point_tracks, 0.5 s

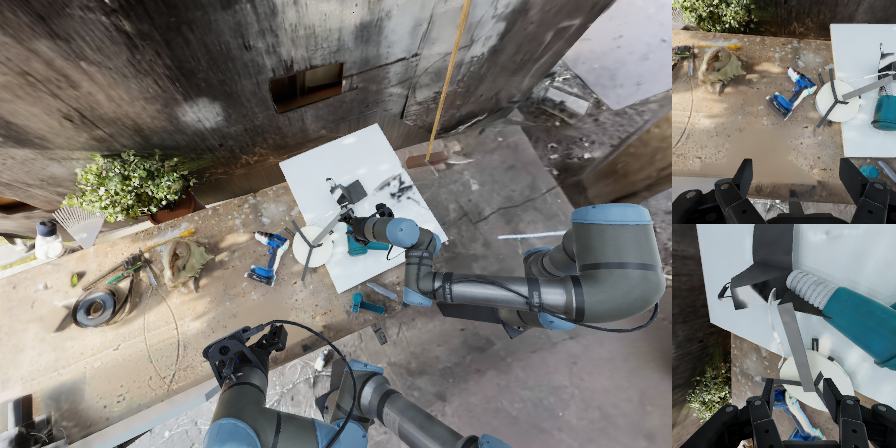R 32 7 930, -46 -5 88, 48 82 30, 53. L -192 264 620, -19 -13 97, 90 -43 11, 88. Camera 1093, -1 -29 -96
0: (363.3, 228.1, 0.824)
1: (340.1, 217.7, 0.919)
2: (349.6, 234.2, 0.941)
10: (249.8, 366.1, 0.504)
11: (277.3, 322.3, 0.627)
12: (236.0, 343.3, 0.614)

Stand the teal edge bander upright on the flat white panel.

0: (349.5, 233.5, 0.831)
1: (331.8, 221.8, 0.934)
2: (342.6, 237.3, 0.953)
